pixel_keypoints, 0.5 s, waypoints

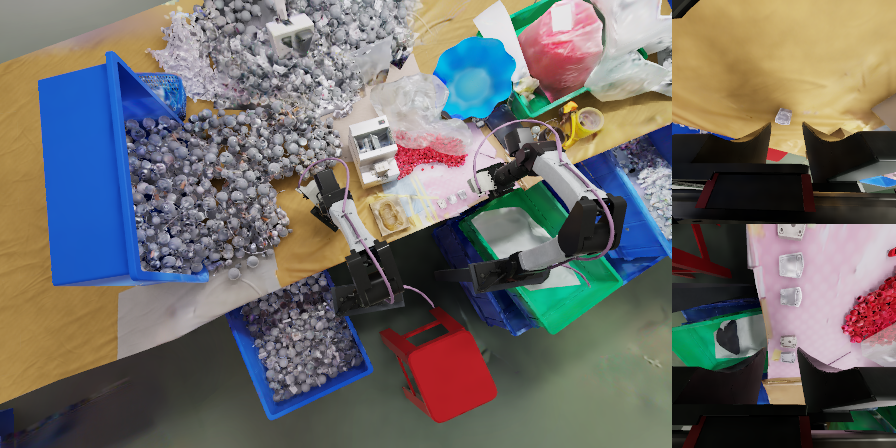R 502 -122 1097, -31 30 90, -38 -91 17, 50. L 10 -16 1097, -10 8 99, 62 -77 13, 50. Camera 1117, 0 -16 -99

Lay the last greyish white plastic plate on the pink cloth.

R691416454664455461654422459 L510488497508479498497511495
